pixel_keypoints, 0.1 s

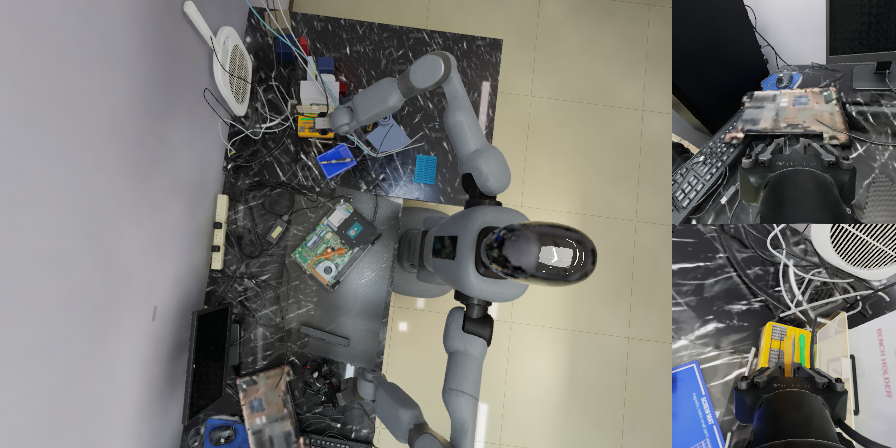R -96 -438 1407, -43 -23 87, -4 -96 -28, 11. L -86 675 1223, -70 46 54, -34 -89 32, 26. Camera 1419, 0 -7 -100

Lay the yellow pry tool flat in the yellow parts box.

R489352502479356501478350503 L500754501475751502480775498
